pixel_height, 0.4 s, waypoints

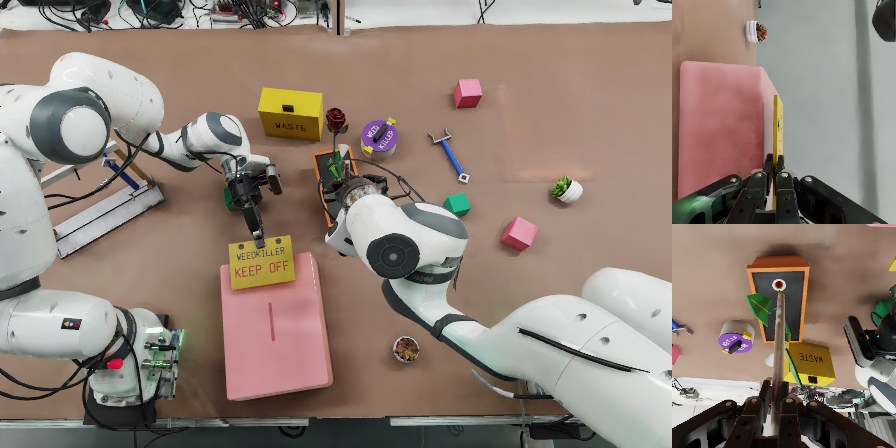R 21 768 382, -15 71 69, -97 1 -23, 12. L -188 920 282, 32 3 -95, 0 -100 -3, 4. Camera 1045, 0 94 34, 100 0 0

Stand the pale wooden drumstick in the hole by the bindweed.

R348181263502501499488 L239238175526491505496
